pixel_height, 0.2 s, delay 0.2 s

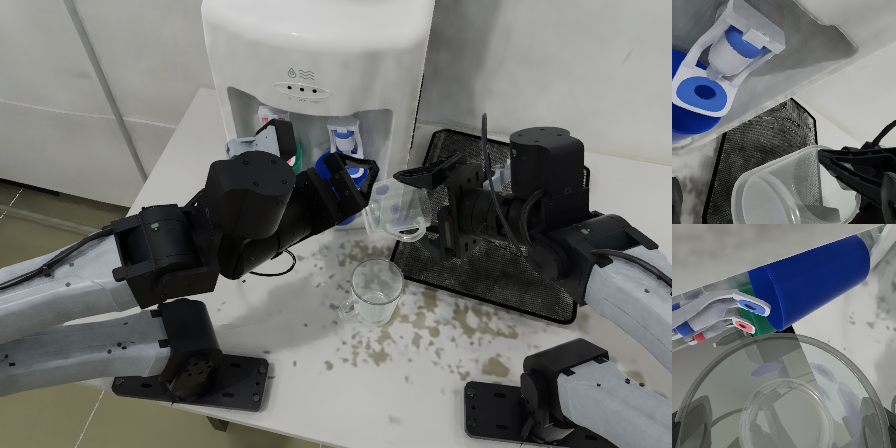R 96 541 417, -74 44 51, 19 87 -46, 71. L 8 503 413, 60 34 73, 62 -77 -16, 98. Camera 719, 0 82 58, 100 0 0

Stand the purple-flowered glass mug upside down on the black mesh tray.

R432180207510497527489 L356196224495484452500
